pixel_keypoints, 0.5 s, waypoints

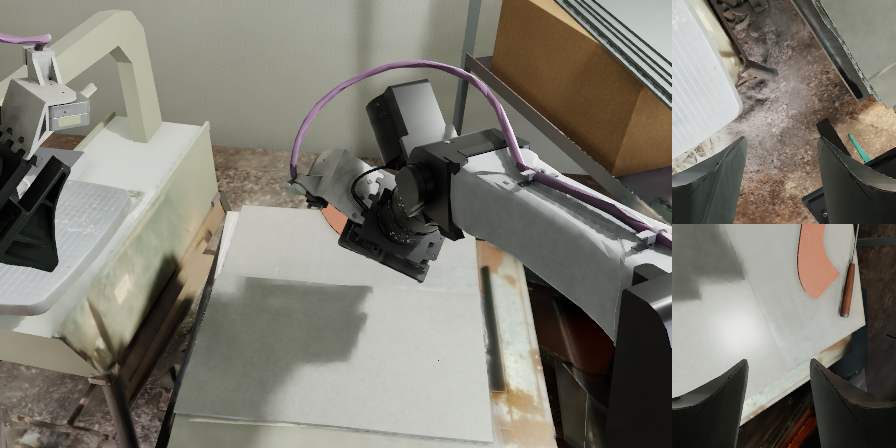R 84 30 717, -19 22 96, 40 -87 28, 46. L -294 18 593, 36 33 87, 75 46 -48, 53. Camera 666, 0 -71 -70

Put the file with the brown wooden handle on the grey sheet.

R653438716578507646594465666 L111460500222557498182501502
